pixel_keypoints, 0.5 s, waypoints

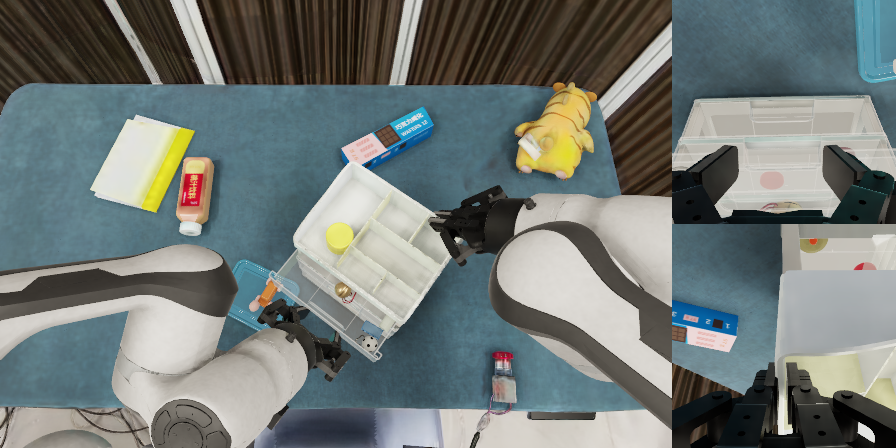R 158 -4 644, -51 -8 86, -60 75 -28, 5. L -28 161 688, 31 -7 95, -78 -59 21, 55. Camera 845, -1 -35 -94

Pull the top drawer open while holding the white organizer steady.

R676507500612488501604502503 L453690496466630496501670497
